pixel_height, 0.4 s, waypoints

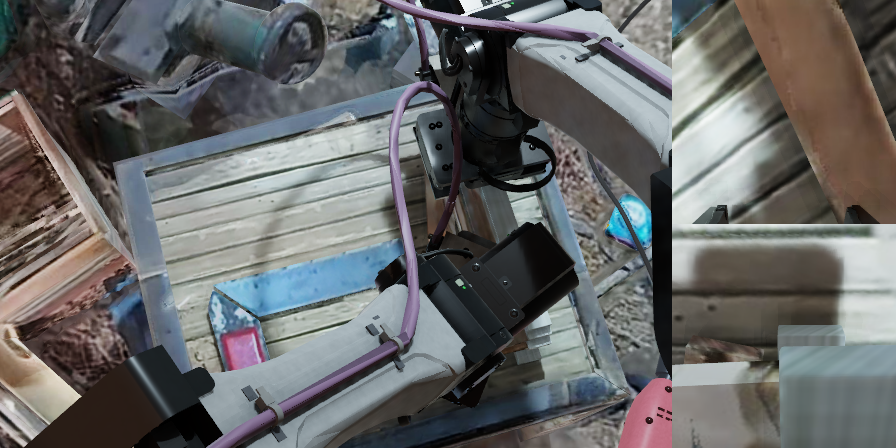R 121 764 310, -3 100 1, 97 2 26, 46. L 74 773 153, 2 99 17, 92 5 -40, 35. Camera 799, 0 95 33, 100 0 0

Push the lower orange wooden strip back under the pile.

R468176034500500500494 L417330034502546493499
